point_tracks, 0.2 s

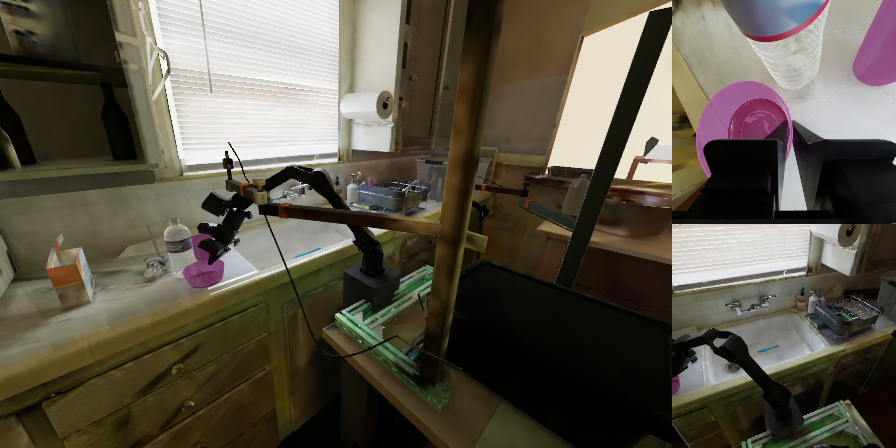R -415 125 866, -50 86 8, -1 -10 99, 2. Camera 643, 1 -94 -35
0: (228.4, 230.7, 0.856)
1: (210.1, 262.4, 0.855)
2: (213.2, 260.8, 0.877)

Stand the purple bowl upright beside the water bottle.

0: (228.3, 231.6, 0.857)
1: (208.1, 264.5, 0.842)
2: (215.2, 260.7, 0.892)
